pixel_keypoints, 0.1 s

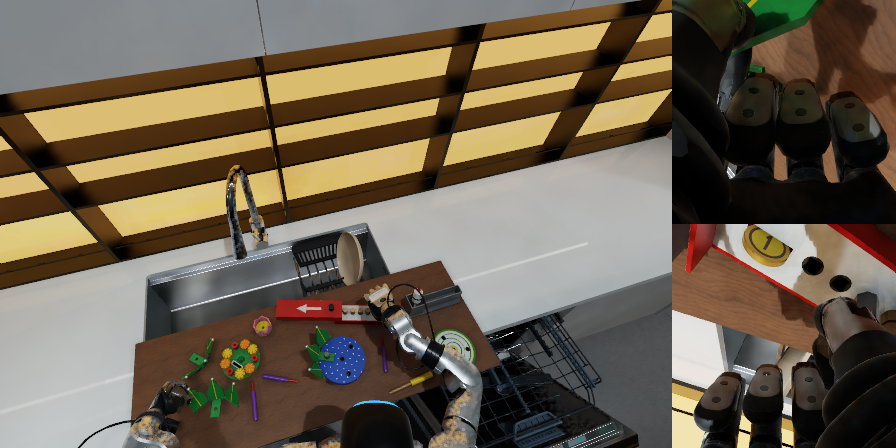R 118 247 1033, -2 58 82, 44 74 -51, 13, tips 15 -93 141, 11 -117 139, 12 -90 92, 28 -90 92, 44 -95 87. L -355 419 861, 72 24 66, -60 -27 75, 3, tips -4 104 130, -7 119 129, 0 97 84, 14 99 85, 28 102 82. Camera 1038, -1 -63 -78

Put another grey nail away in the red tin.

R545599500538620497541629503t500500500i500500500 L309762519359754513360760520i500501500
